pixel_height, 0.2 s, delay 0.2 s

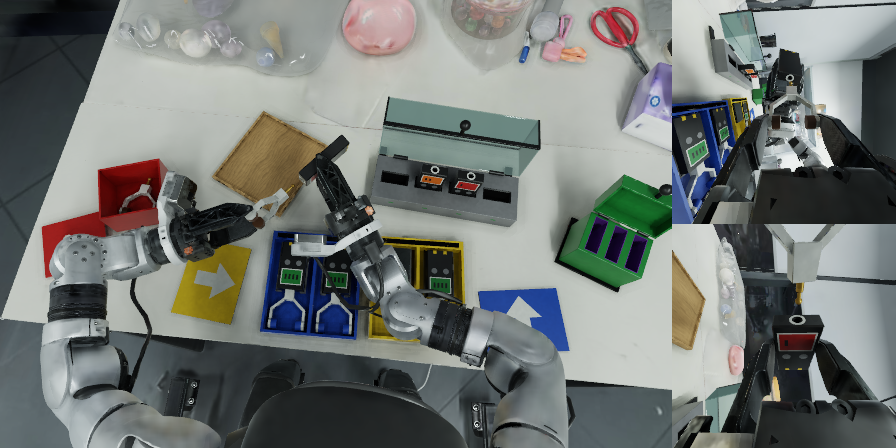R -20 519 273, -48 -26 84, 8 -97 -25, 40. L -111 532 205, 95 -10 28, -8 -99 -10, 53. Camera 692, 0 94 35, 100 0 0

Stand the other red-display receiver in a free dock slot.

R358161185486511535489 L242215147508500536489
